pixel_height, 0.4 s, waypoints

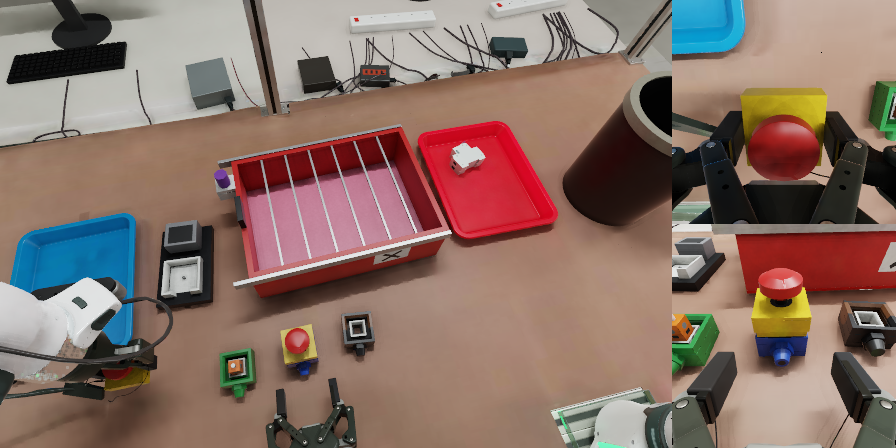R -59 737 62, -18 38 91, 98 1 19, 82. L -363 668 87, -1 100 0, 98 1 19, 63. Camera 790, -1 88 48, 100 1 0

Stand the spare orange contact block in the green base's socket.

R306383041504497500500 L129367122500500500460
